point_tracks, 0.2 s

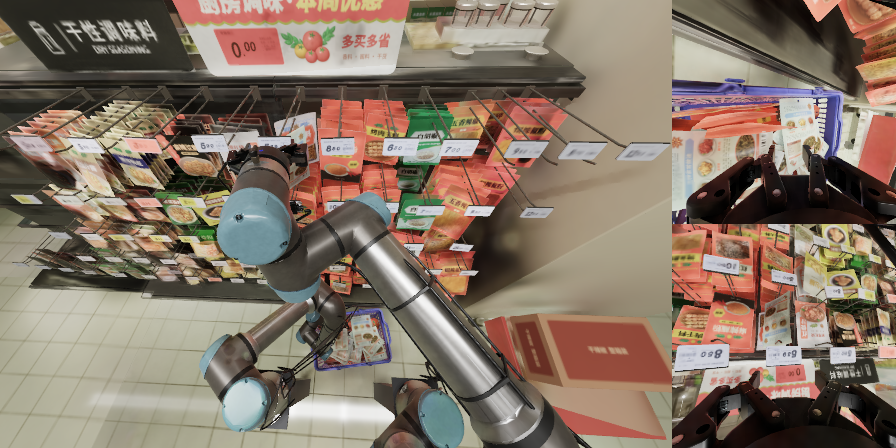R -141 -171 482, -17 -59 79, -98 14 -12, 88. L 54 666 1411, 62 52 59, 79 -42 -45, 48. Camera 1854, -2 -56 -83
0: (267.9, 167.2, 0.387)
1: (296.4, 143.6, 0.488)
2: (246.3, 148.4, 0.476)
10: (332.8, 323.3, 1.340)
11: (348.8, 326.9, 1.396)
12: (340.3, 329.2, 1.426)

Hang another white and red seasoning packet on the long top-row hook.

0: (268.0, 167.2, 0.388)
1: (296.5, 143.7, 0.488)
2: (246.4, 148.5, 0.476)
10: (336.6, 322.6, 1.384)
11: (352.8, 327.9, 1.426)
12: (344.8, 330.9, 1.456)
